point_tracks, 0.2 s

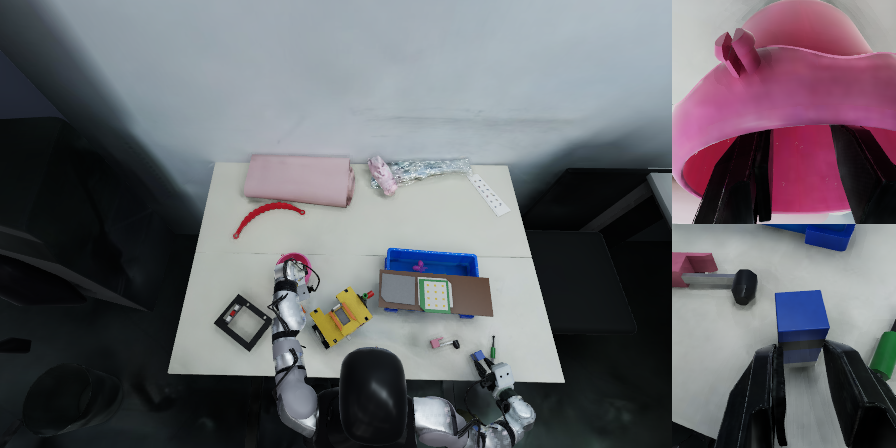R 437 416 1038, -28 -49 83, 94 -30 14, 24. L -137 159 1135, -10 16 98, -95 29 -14, 34. Camera 1146, -1 -47 -88
0: (508.6, 398.0, 0.939)
1: (474.5, 364.5, 1.035)
2: (487.5, 359.3, 1.041)
10: (293.7, 271.6, 1.017)
11: (286.6, 274.9, 1.131)
12: (302.3, 269.9, 1.139)

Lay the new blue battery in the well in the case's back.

0: (507.6, 397.7, 0.941)
1: (475.3, 363.8, 1.038)
2: (484.4, 360.0, 1.042)
10: (293.7, 271.6, 1.017)
11: (286.5, 275.0, 1.131)
12: (302.4, 269.9, 1.139)
